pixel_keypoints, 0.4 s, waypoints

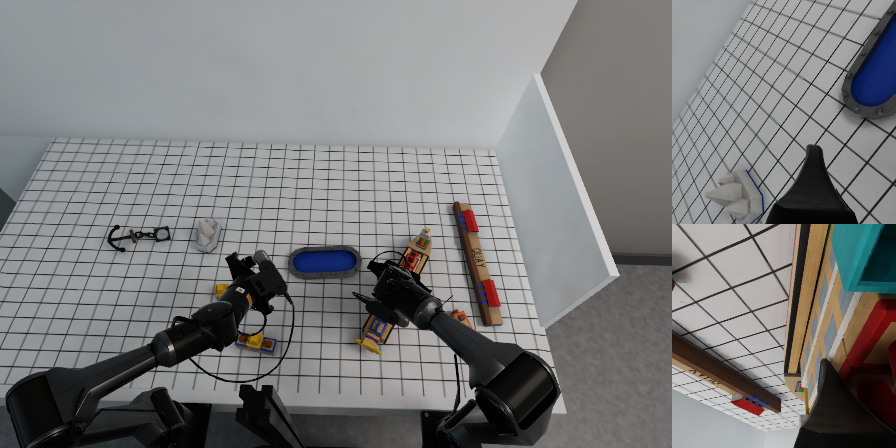R 153 128 941, 24 10 96, -87 -42 26, 31. L -161 100 890, 20 -31 93, 51 84 17, 51. Camera 988, 2 -54 -84

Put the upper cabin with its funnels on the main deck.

R560582496572586499557574495 L405606500438589501418546499
